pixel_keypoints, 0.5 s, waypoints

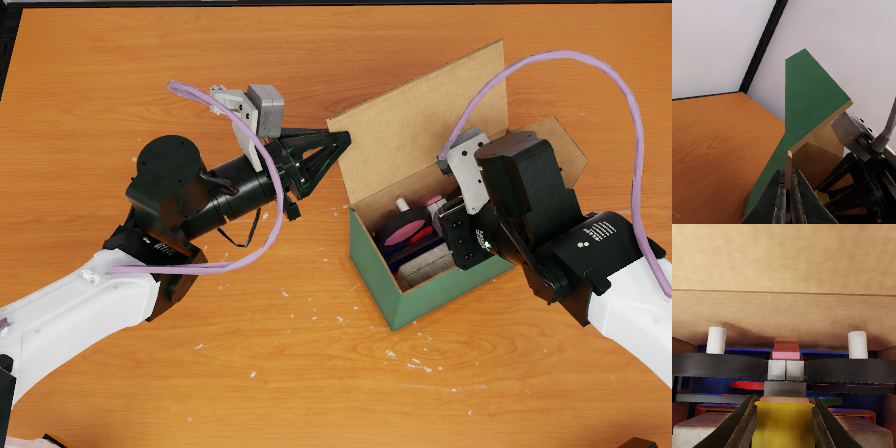R 141 -17 765, -28 -19 94, 88 -44 17, 26. L 3 -89 694, 88 -44 17, 41 54 -74, 2. Camera 850, -2 -40 -92

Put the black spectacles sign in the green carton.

R672509501594497499642460503 L403449499508383501501371496
